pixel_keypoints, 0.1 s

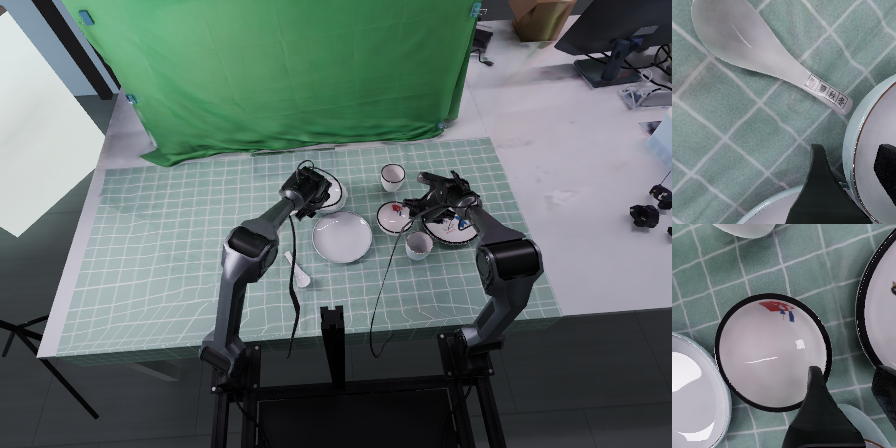R 241 -22 1091, -14 27 95, 96 26 7, 41. L -64 -52 1161, 0 26 97, 64 -74 20, 39. Camera 1022, -2 -50 -86

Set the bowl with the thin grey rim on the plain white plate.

R599469500574485500592492500 L477457508486465508472488507
